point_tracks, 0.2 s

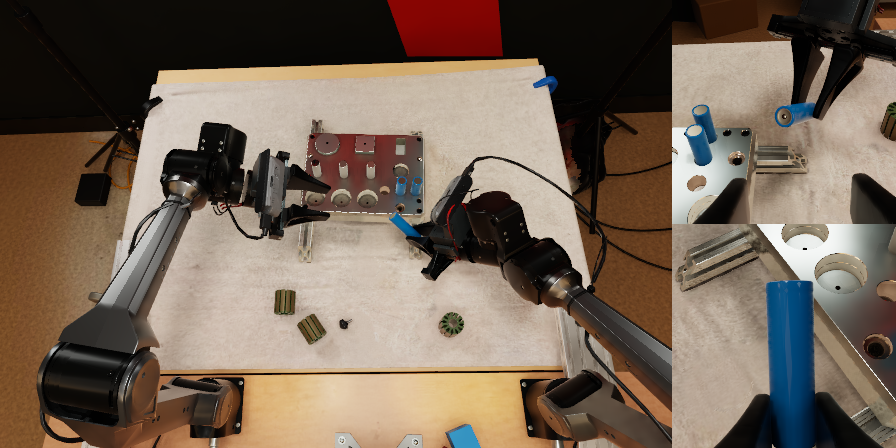R 142 21 788, -60 -10 79, 54 -78 32, 18. L -23 -35 723, 93 16 33, -3 92 -38, 42. Camera 870, -6 -38 -92
0: (474.6, 244.8, 0.693)
1: (411.5, 244.3, 0.782)
2: (421.9, 227.3, 0.794)
10: (247.9, 188.5, 0.684)
11: (321.1, 220.0, 0.711)
12: (322.5, 185.3, 0.735)

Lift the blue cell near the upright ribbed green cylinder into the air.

0: (462.4, 215.8, 0.702)
1: (393.2, 226.6, 0.766)
2: (394.7, 216.0, 0.773)
10: (256.5, 189.5, 0.688)
11: (328.9, 220.8, 0.715)
12: (330.0, 186.5, 0.739)
